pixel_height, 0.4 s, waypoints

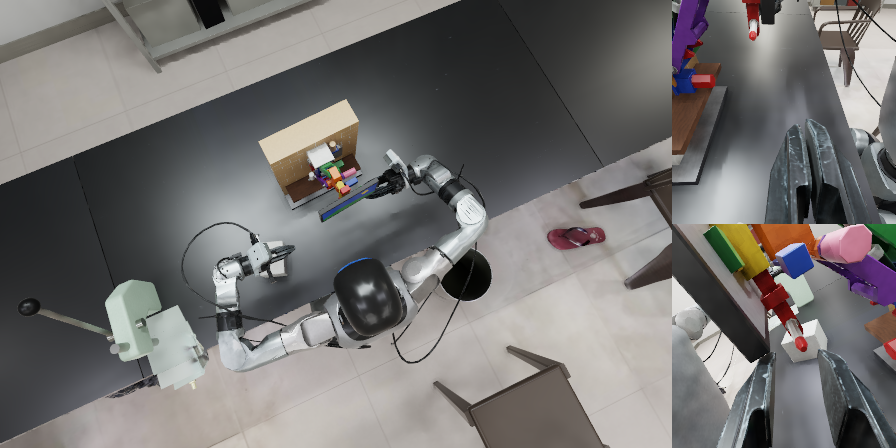R 73 980 304, -92 0 -38, -33 49 80, 25. L -123 989 155, 89 23 40, 42 -3 -91, 0. Camera 1189, -1 98 22, 100 1 0

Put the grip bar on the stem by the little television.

R357194209500501500501
